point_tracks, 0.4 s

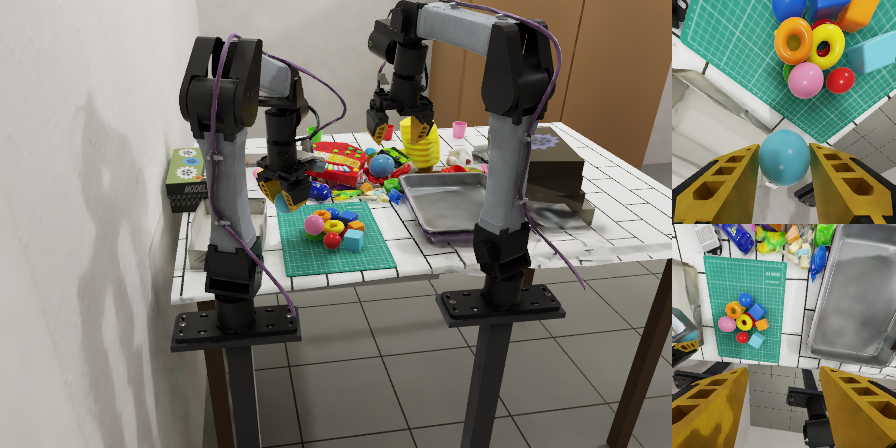R 121 -171 1116, -10 81 57, 96 -6 26, 66. L -103 -44 1123, 1 86 51, 76 33 -57, 44. Camera 603, 0 -88 -48
0: (406.6, 81.3, 1.047)
1: (375.9, 139.1, 1.105)
2: (415.9, 138.2, 1.128)
10: (281.7, 146.5, 1.062)
11: (296.5, 206.9, 1.105)
12: (274.2, 197.3, 1.141)

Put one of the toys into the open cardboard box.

0: (340.8, 112.6, 1.069)
1: (319.3, 171.7, 1.119)
2: (360.4, 168.7, 1.135)
10: (225.5, 162.3, 1.064)
11: (234.7, 216.9, 1.125)
12: (227.2, 213.9, 1.134)
